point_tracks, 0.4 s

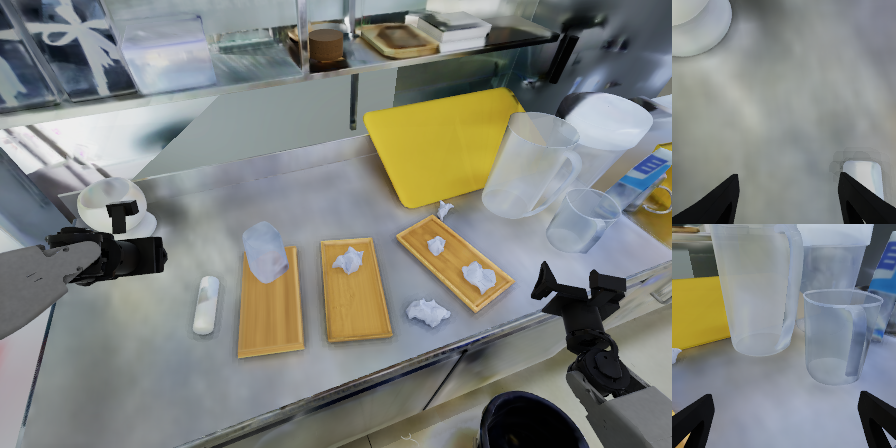R 476 97 680, 24 -72 65, 97 18 -16, 89. L -381 71 675, -7 12 99, 99 -11 8, 59. Base. Head -4 47. Camera 683, 0 -68 -74
0: (583.1, 325.3, 0.601)
1: (540.1, 266.2, 0.688)
2: (597.9, 277.0, 0.671)
10: (113.4, 257.4, 0.556)
11: (168.6, 256.7, 0.678)
12: (128.2, 261.1, 0.672)
base: (0.000, 0.000, 0.000)
head: (-0.066, 0.820)

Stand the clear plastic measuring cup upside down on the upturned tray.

0: (602.1, 326.1, 0.613)
1: (557.7, 267.8, 0.700)
2: (615.3, 278.8, 0.682)
10: (113.4, 257.5, 0.556)
11: (168.9, 256.8, 0.678)
12: (127.9, 261.3, 0.672)
